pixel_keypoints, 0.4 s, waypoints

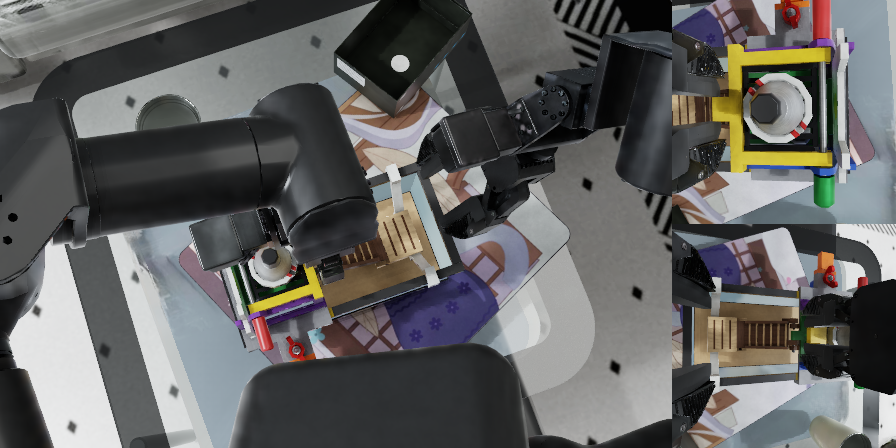R 115 -31 962, -47 34 81, -34 -92 19, 50. L -17 28 1007, 0 21 98, -32 -93 20, 22. Camera 1174, 0 -21 -98

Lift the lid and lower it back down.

R665395500611504500588416501 L484503500480502502494567499
